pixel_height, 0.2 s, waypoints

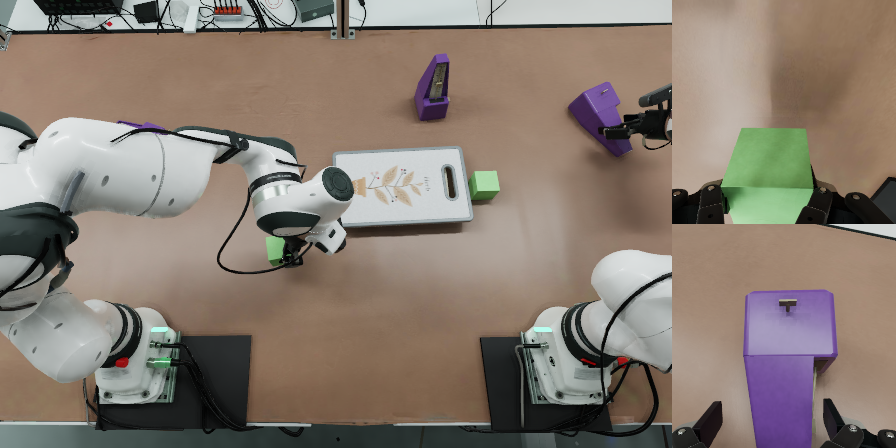R 773 983 663, -28 79 55, 90 1 44, 89. L -151 953 286, -41 91 -8, 18 0 -98, 59. Camera 1041, -2 94 35, 100 2 0

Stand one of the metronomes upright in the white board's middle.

R603123032501501499499 L291231089500505501459
